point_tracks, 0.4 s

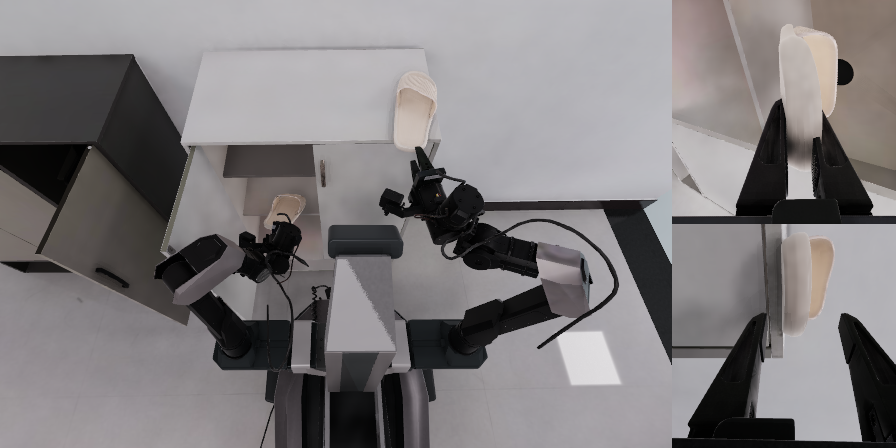R 173 -142 729, -20 -87 45, 1 -46 -89, 43. L -177 6 1013, -17 -49 85, 16 -87 -47, 11. Camera 1080, 0 -46 -89
0: (434.6, 205.4, 0.675)
1: (412.9, 167.4, 0.757)
2: (419.4, 148.9, 0.701)
10: (278.1, 248.2, 0.911)
11: (277.5, 221.5, 1.006)
12: (276.7, 230.4, 1.020)

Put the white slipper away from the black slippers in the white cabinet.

0: (434.8, 205.3, 0.675)
1: (412.9, 167.5, 0.757)
2: (419.4, 148.7, 0.700)
10: (287.8, 243.8, 0.983)
11: (279.0, 219.6, 1.071)
12: (279.2, 224.9, 1.082)
